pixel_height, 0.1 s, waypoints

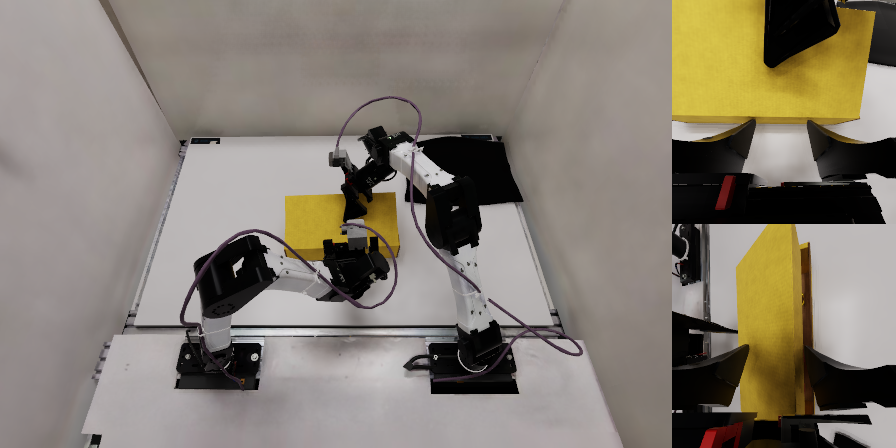R 11 837 596, -77 61 -21, 2 35 94, 84. L 22 877 480, -1 39 92, 100 -6 3, 86. Camera 946, -2 84 54, 100 2 0

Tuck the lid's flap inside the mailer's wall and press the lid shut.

R347215092486501497498 L348249073503497502501
